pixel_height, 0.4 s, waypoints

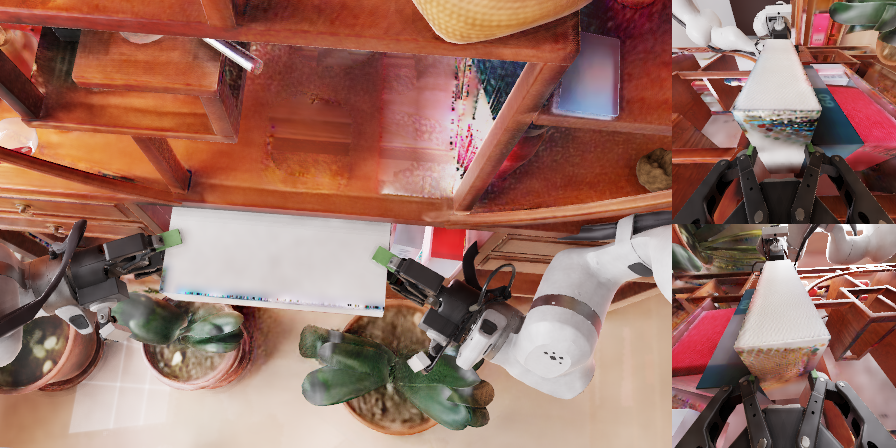R 61 977 214, -86 -1 52, 2 -100 0, 72. L -234 980 240, 95 -2 31, 2 100 -1, 71. Camera 1291, 0 96 27, 100 0 0

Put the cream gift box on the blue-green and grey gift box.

R377272323500501498460 L181258321500499502461
